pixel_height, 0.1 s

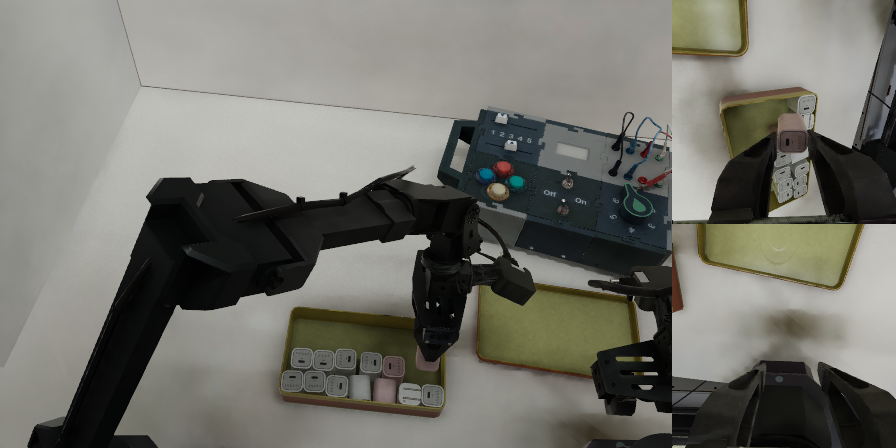R 342 677 215, 0 100 0, 100 0 1, 52. L 120 731 312, -5 92 -39, -10 -40 -91, 29. Camera 820, 0 82 57, 100 0 0

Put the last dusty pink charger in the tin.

R637406143500500500499 L427345085500500500486
